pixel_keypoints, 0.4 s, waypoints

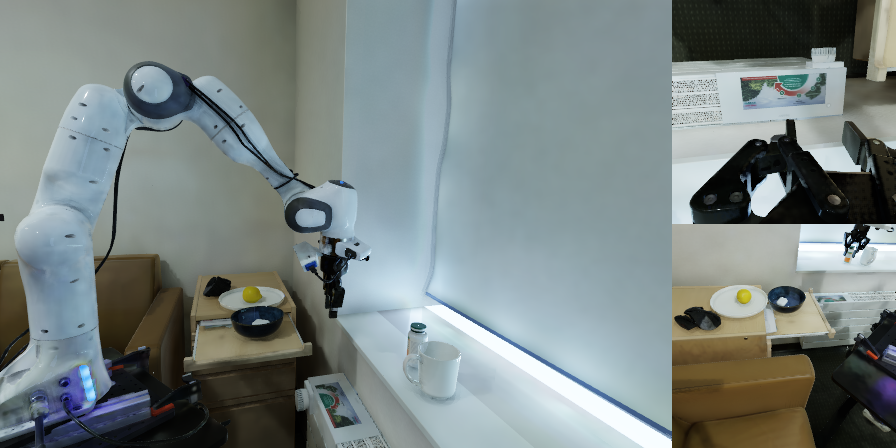R -14 231 971, -8 96 28, -23 -29 93, 44. Camera 709, 0 -99 -13

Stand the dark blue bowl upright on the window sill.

R453571602453632613450617598
